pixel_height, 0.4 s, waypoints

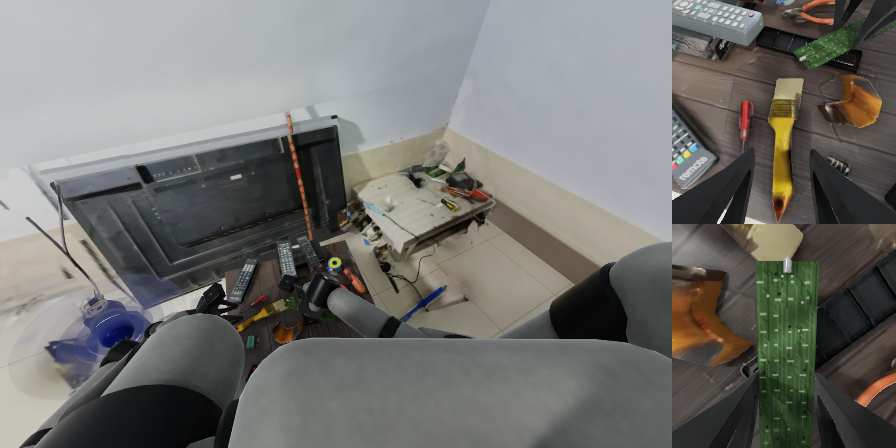R -76 702 326, -27 96 11, 35 -1 94, 38. L -278 658 290, 64 61 46, 58 0 -81, 40. Base. Camera 755, 1 71 70, 100 -1 0

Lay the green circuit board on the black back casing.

R309303043499520499497 L237313097500500500501 B500500500
